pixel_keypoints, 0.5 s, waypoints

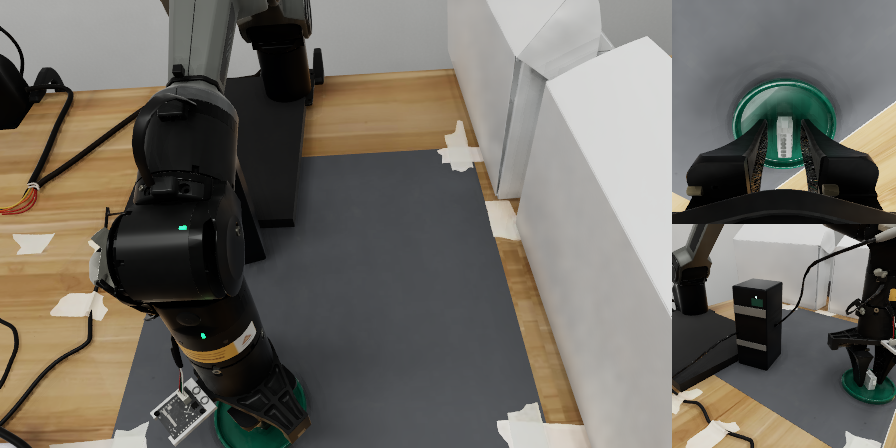R -72 162 434, 9 68 73, 71 47 -52, 27. Camera 450, -9 -64 -77

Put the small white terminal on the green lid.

R363546381387674394424729375
